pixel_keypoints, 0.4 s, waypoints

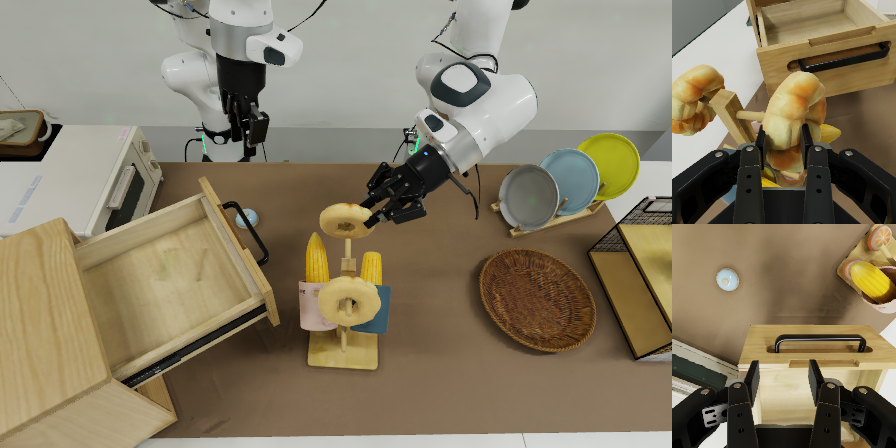R -168 -145 692, -16 69 71, 56 65 -51, 48. L 55 -15 693, -79 60 13, -40 -66 63, 33. Camera 892, 2 -59 -81

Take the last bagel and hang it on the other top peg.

R407287500399365502417397498 L586434495529489475535500504
